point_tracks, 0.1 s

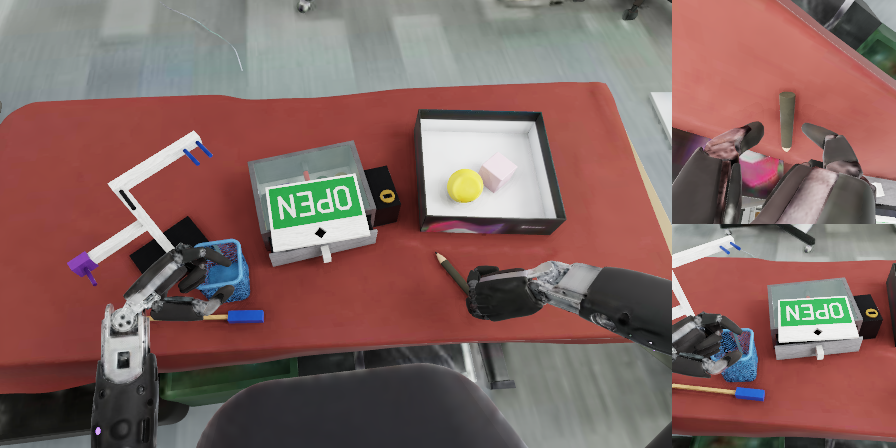R 252 121 765, -24 1 97, -83 52 -21, 36, tips 19 7 142, 21 69 146, 4 36 88, -12 31 84, -31 31 83. L -158 74 632, 100 -10 -1, -10 -100 1, 25, tips 14 17 140, 13 68 145, 15 37 84, 30 31 80, 47 27 75. Camera 766, -1 -46 -89
0: (525.0, 305.0, 0.649)
1: (492.1, 284.5, 0.771)
2: (467.8, 302.1, 0.759)
3: (0.019, 0.007, 0.142)
4: (0.021, 0.069, 0.146)
5: (0.004, 0.036, 0.088)
6: (-0.012, 0.031, 0.084)
7: (-0.031, 0.031, 0.083)
10: (144.3, 283.4, 0.633)
11: (225.1, 259.7, 0.632)
12: (228.1, 291.0, 0.632)
13: (0.014, 0.017, 0.140)
14: (0.013, 0.068, 0.145)
15: (0.015, 0.037, 0.084)
16: (0.030, 0.031, 0.080)
17: (0.047, 0.027, 0.075)

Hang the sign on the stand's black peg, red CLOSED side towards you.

0: (525.0, 305.0, 0.649)
1: (492.0, 284.7, 0.771)
2: (468.0, 301.9, 0.760)
10: (157.1, 278.8, 0.634)
11: (239.2, 255.1, 0.645)
12: (242.1, 285.0, 0.645)
